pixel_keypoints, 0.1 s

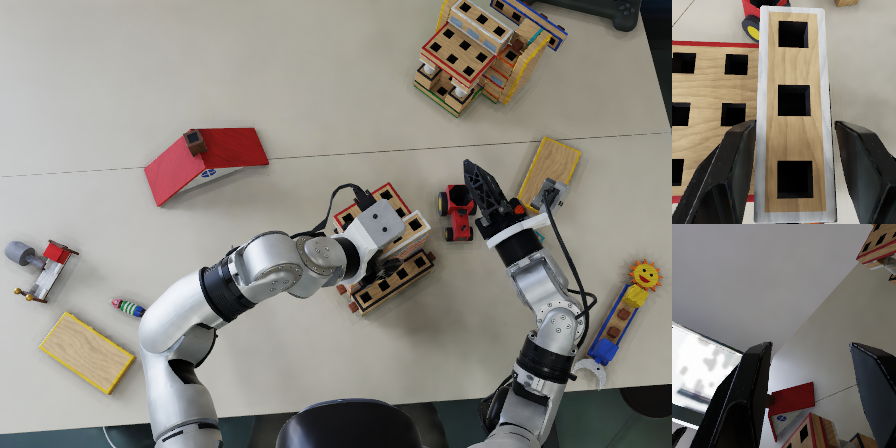R 183 -72 840, -43 -86 27, 44 6 90, 45. L 70 34 859, 60 -8 80, 54 78 -32, 44. Camera 950, 0 -31 -95

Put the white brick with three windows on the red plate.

R682537500632416503643424498 L483558469555567472525506472
